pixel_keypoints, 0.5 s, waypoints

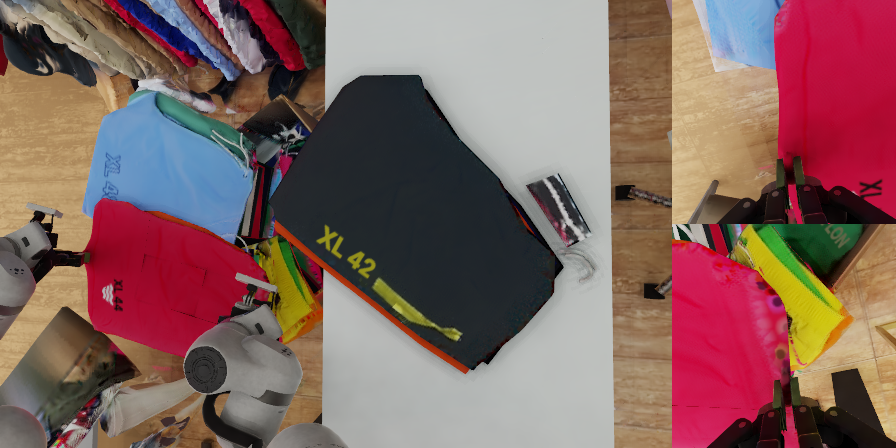R -171 212 1073, 6 -1 100, 97 23 -6, 9. L -610 80 1196, 27 5 96, 96 12 -27, 9. Camera 1055, -26 -4 -96

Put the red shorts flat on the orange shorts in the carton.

R405667488405642490434652488 L202551489255552486234547494
